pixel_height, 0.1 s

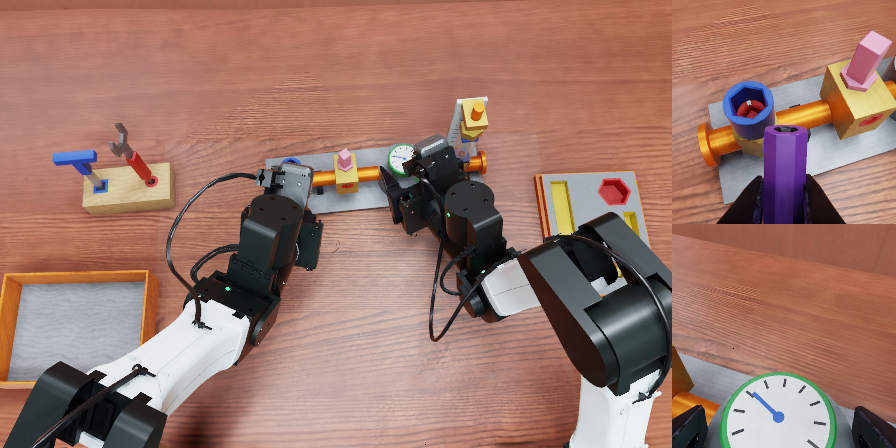R 87 832 397, -41 33 85, 90 -1 44, 68. L -72 799 322, 17 61 77, 97 2 -22, 17. Camera 896, -2 94 35, 100 2 0

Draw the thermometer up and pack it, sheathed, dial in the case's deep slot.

R408167064500500500496 L296207098500500500483
